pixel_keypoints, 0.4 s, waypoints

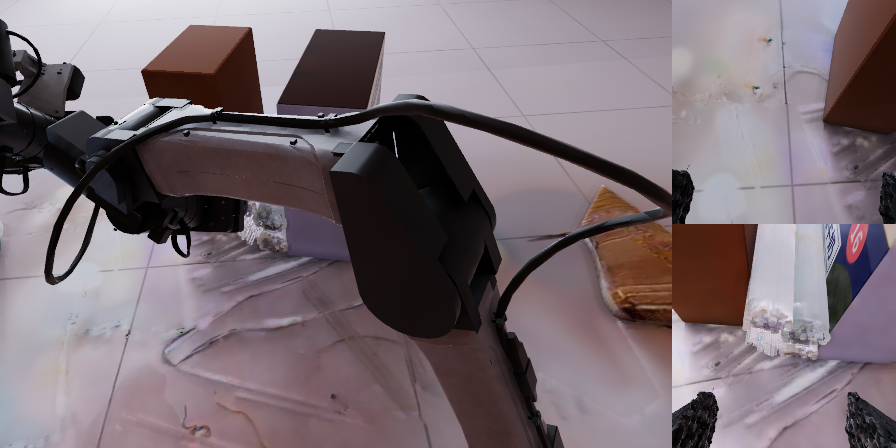R -153 -28 623, 16 -4 99, 99 3 -16, 65. L -338 -93 637, 1 5 100, 100 -3 -1, 90. Camera 585, -2 -74 -67

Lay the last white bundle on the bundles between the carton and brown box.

R335451423348453439418460439 L189366501290395500210400502
